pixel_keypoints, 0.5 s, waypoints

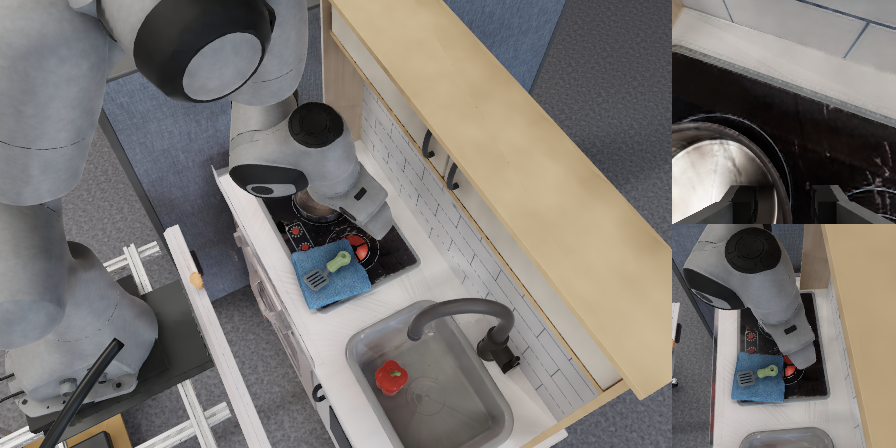R 13 -27 1026, 14 36 92, 74 58 -34, 30. Camera 893, 0 -50 -86

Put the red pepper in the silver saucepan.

R495424483495457485516482484
